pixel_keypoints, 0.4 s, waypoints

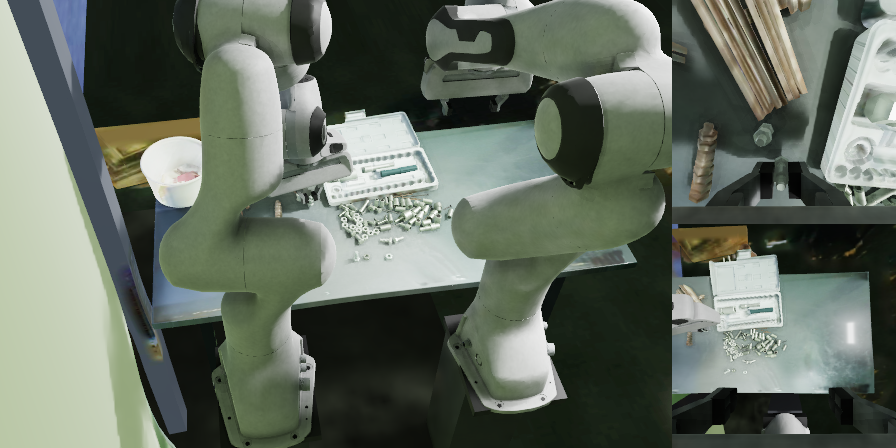R 256 -221 1320, -2 68 73, 99 -9 11, 78. L -57 -60 1542, 7 80 60, 93 -27 26, 11. Camera 1137, 1 -67 -74

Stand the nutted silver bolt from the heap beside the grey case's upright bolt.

L469395503485459505464468502
